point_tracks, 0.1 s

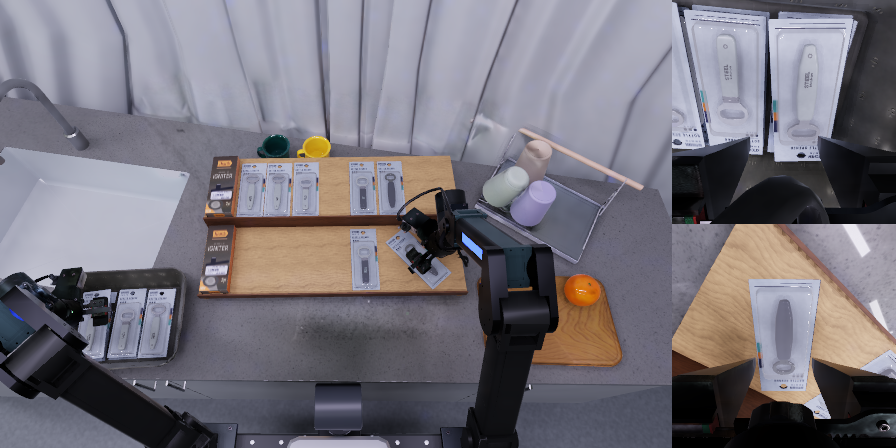R 214 73 1030, -16 28 95, -76 58 -30, 57. L -558 209 972, -4 22 97, -99 12 -7, 57. Camera 1035, -1 -47 -88
0: (444.8, 242.5, 0.916)
1: (435.9, 244.8, 1.042)
2: (413.8, 264.1, 1.019)
10: (59.8, 314.9, 0.855)
11: (73.1, 318.1, 0.969)
12: (108.2, 313.6, 0.974)

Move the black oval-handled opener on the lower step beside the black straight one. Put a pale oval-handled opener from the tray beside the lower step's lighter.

0: (444.8, 242.4, 0.916)
1: (435.8, 244.8, 1.041)
2: (413.9, 263.9, 1.019)
10: (53.6, 318.6, 0.852)
11: (69.0, 321.2, 0.967)
12: (103.7, 316.8, 0.971)
